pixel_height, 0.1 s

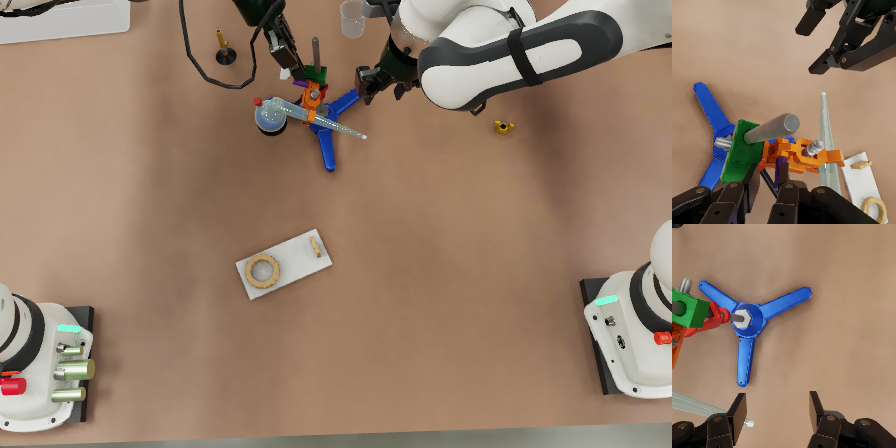R 69 887 568, -22 97 7, 94 19 28, 57. L -82 864 609, 38 85 -36, 10 -42 -90, 22. Camera 1067, -2 94 34, 100 2 0

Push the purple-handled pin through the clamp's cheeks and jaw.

R404098169505483494499 L287063222498505496538
